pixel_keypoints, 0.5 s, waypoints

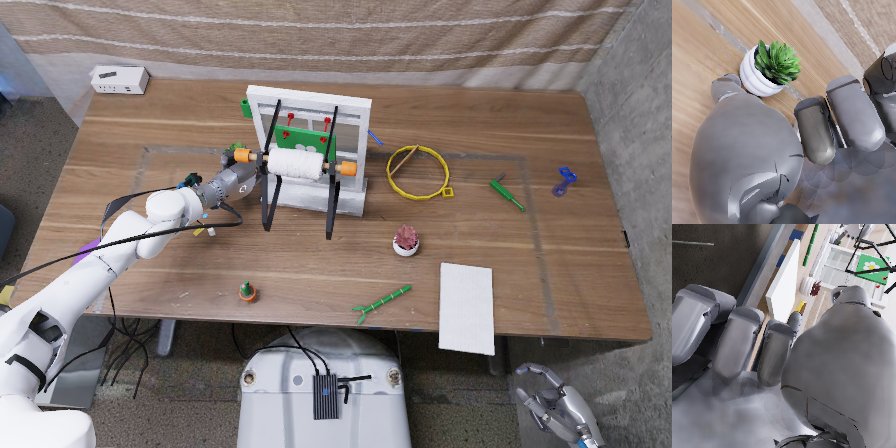R 360 311 825, -89 -41 21, -37 36 -86, 40, tips -37 -141 234, -35 -188 235, -14 -149 135, 6 -152 126, 27 -155 120. L -254 -149 1075, -27 -63 73, 96 -26 13, 77, tips -52 125 235, -54 212 234, -9 138 133, 10 140 129, 36 142 125. Camera 947, 0 -45 -89

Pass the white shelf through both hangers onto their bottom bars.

R692808542649729541653737543t501497499i501503499m500500500l500500500 L406453500421406501382420500t500501500i500500500
